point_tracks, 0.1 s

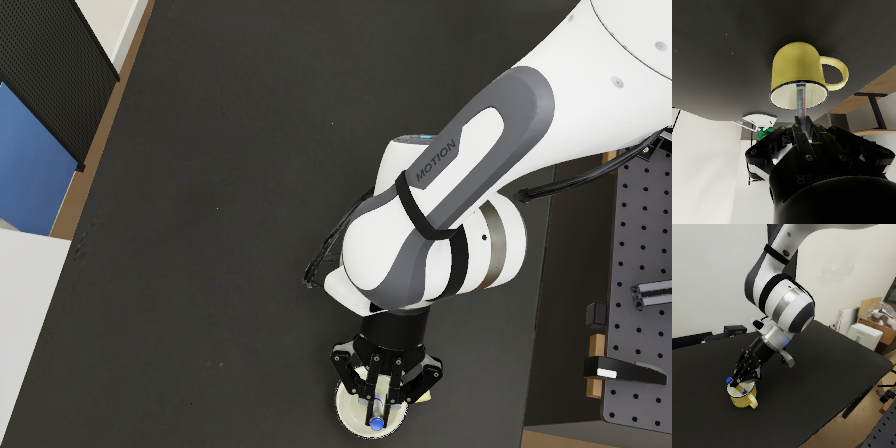R 50 230 836, -12 91 39, 99 15 -6, 16. Camera 989, 0 -30 -95
0: (392.3, 329.3, 0.789)
1: (362.6, 411.6, 0.837)
2: (392.2, 416.6, 0.834)

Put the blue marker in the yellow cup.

0: (388.1, 328.7, 0.796)
1: (364.3, 410.4, 0.844)
2: (380.6, 413.4, 0.843)
